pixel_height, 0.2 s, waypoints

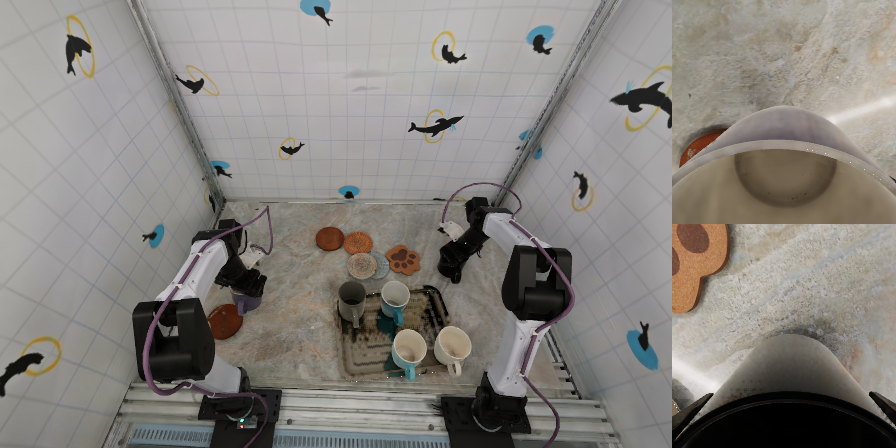R 373 794 544, -14 97 18, 85 3 53, 80. L -268 748 405, 4 100 6, 93 -2 -36, 85. Camera 864, -1 75 66, 100 1 0

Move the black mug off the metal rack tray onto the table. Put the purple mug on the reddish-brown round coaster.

R452258058502499499459 L230271124516511494459
